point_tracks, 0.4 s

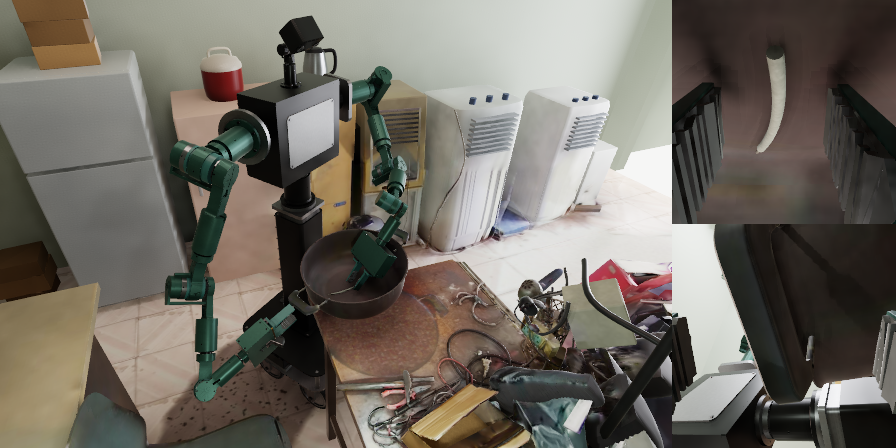R -135 267 1185, 70 -58 41, 0 58 82, 66. L 62 200 1383, -51 83 25, 48 51 -71, 37. Base. Camera 1015, 0 -83 -56
0: (258.0, 343.7, 1.136)
1: (288.6, 309.0, 1.150)
2: (291.2, 320.5, 1.220)
10: (372.7, 254.3, 1.353)
11: (358.5, 287.8, 1.362)
12: (349.9, 277.5, 1.403)
base: (0.000, 0.000, 0.000)

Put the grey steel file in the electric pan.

0: (258.1, 343.7, 1.136)
1: (288.7, 309.1, 1.150)
2: (291.3, 320.5, 1.220)
10: (372.5, 253.2, 1.349)
11: (358.9, 287.7, 1.355)
12: (349.0, 275.9, 1.402)
